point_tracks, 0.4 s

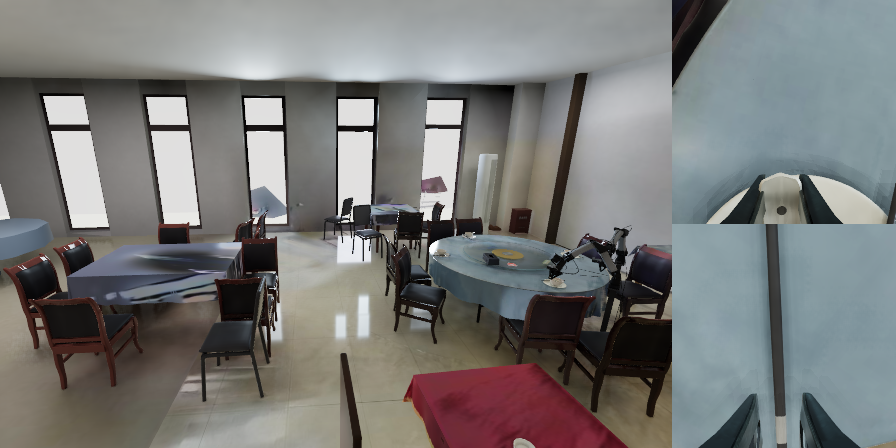R 2712 471 3177, -10 93 36, 76 -16 63, 22. L 1990 499 2881, -55 83 8, -31 -29 90, 16. Camera 1235, 0 -97 -25
0: (606.1, 259.7, 3.134)
1: (600.7, 270.6, 3.164)
2: (601.6, 269.5, 3.191)
10: (558.5, 267.2, 2.871)
11: (548.8, 277.0, 2.897)
12: (552.5, 278.8, 2.864)

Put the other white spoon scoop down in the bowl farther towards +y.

0: (605.9, 260.2, 3.135)
1: (600.6, 271.2, 3.165)
2: (601.5, 270.1, 3.192)
10: (558.2, 267.4, 2.873)
11: (549.3, 277.4, 2.891)
12: (551.3, 278.4, 2.873)
